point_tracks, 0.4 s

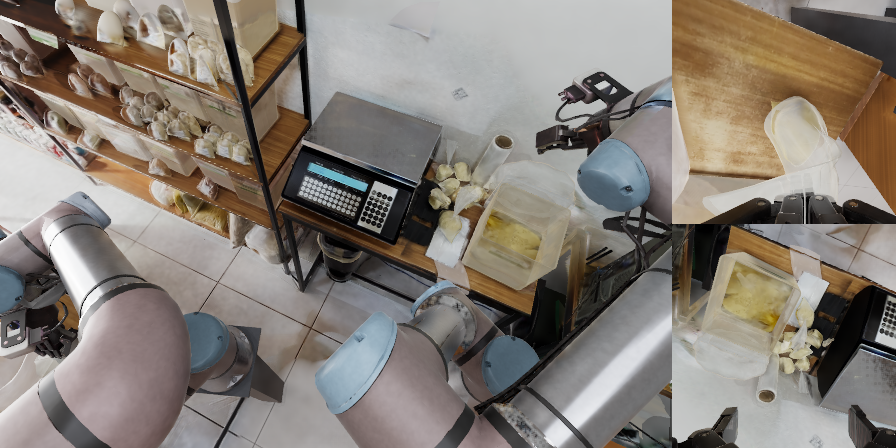R 427 -140 691, 3 1 100, -100 -8 3, 87. L -555 285 762, 14 86 49, 98 -5 -19, 3. Camera 1058, 2 -48 -88
0: (608.9, 132.5, 0.571)
1: (592.9, 151.1, 0.689)
2: (534.7, 147.2, 0.693)
10: (35.8, 319.7, 0.702)
11: (72.2, 362.0, 0.759)
12: (63.0, 361.8, 0.764)

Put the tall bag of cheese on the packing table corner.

10: (38.4, 320.7, 0.709)
11: (82.7, 362.8, 0.762)
12: (57.3, 362.3, 0.774)
